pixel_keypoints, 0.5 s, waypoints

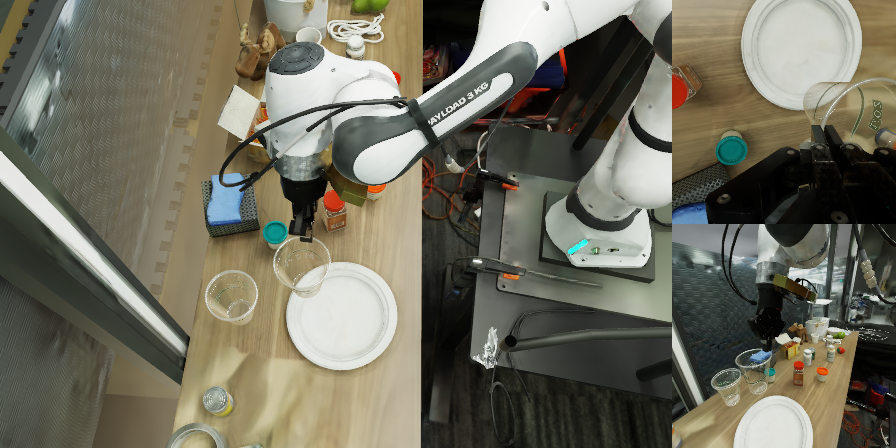R -49 17 956, 0 65 76, -17 75 -64, 2. Camera 1105, 0 -43 -90

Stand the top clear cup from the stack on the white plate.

R513453570511513564509527565
